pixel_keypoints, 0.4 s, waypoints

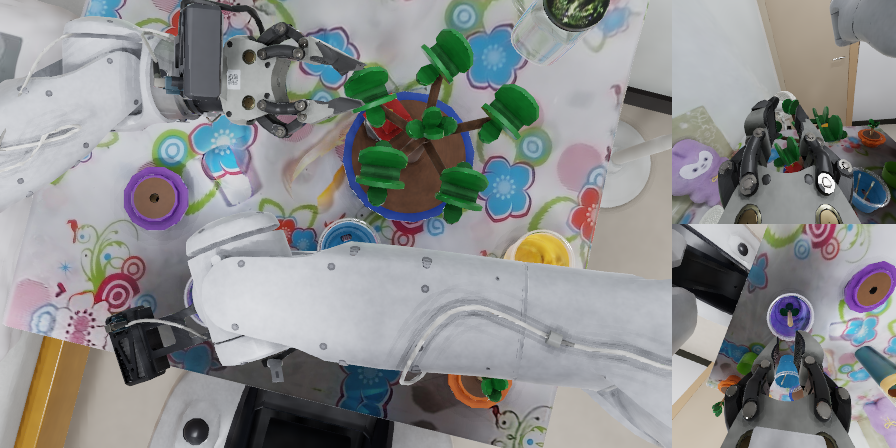R -121 82 719, -24 15 96, -35 -94 6, 20. L 14 -119 554, 96 8 -27, -4 99 16, 20. Camera 849, 2 -6 -100

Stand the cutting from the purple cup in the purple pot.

R391597506387628505377583504 L390289500515334500517254499
